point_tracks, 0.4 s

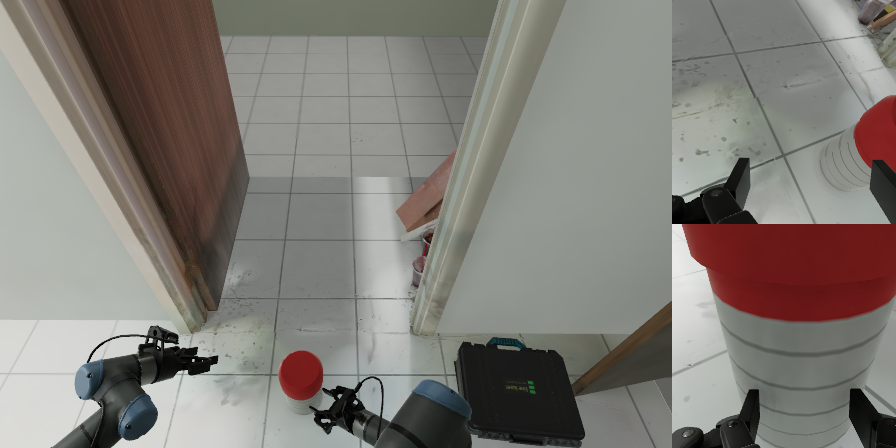R -54 548 1243, -72 -7 69, 58 -60 55, 61. L -355 359 1095, 53 10 84, 83 11 -54, 79. Camera 1373, 0 -67 -74
0: (347.1, 415.2, 1.160)
1: (310.7, 411.0, 1.221)
2: (326.5, 389.0, 1.266)
10: (167.7, 363.7, 0.994)
11: (218.7, 360.3, 1.068)
12: (194.9, 349.9, 1.121)

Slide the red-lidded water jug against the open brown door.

0: (329.8, 398.2, 1.193)
1: (296.2, 392.4, 1.260)
2: (313.3, 372.9, 1.302)
10: (167.6, 363.8, 0.994)
11: (218.7, 360.3, 1.068)
12: (194.8, 350.0, 1.122)
